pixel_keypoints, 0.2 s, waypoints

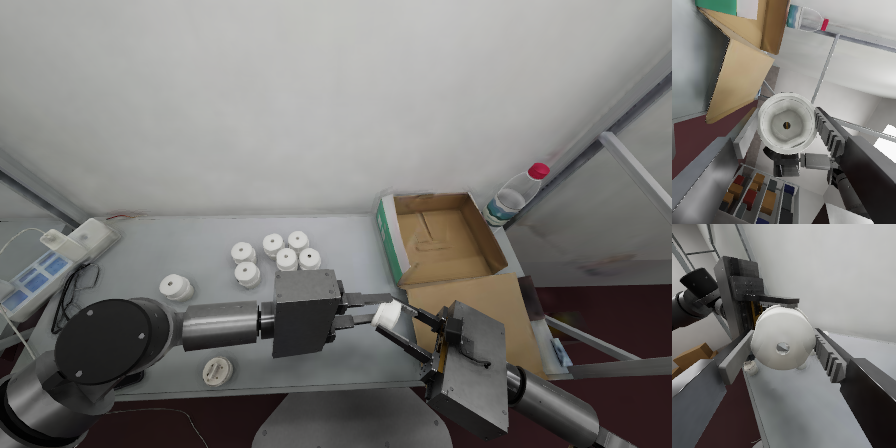R 81 135 372, -87 -43 25, 46 -50 74, 47. L 61 126 378, 96 0 29, 19 -75 -63, 47. Camera 584, 4 -54 -84

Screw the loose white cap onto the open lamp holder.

R637705501550660513560617489 L460639500550602482534648514
